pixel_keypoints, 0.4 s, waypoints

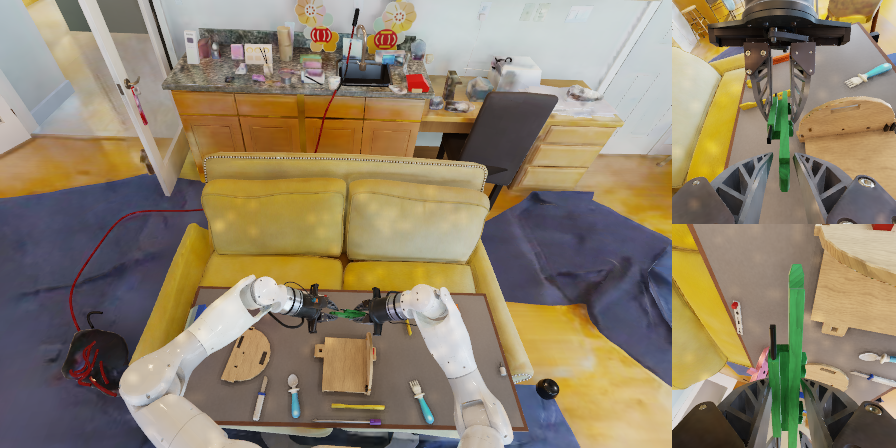R 62 295 1146, -68 31 67, -4 89 -45, 20. L -4 285 1120, 73 33 60, -3 89 -45, 17. Camera 1451, 3 -67 -74

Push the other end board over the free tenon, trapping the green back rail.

R547626499519630496519639504 L459617474489640474490618478
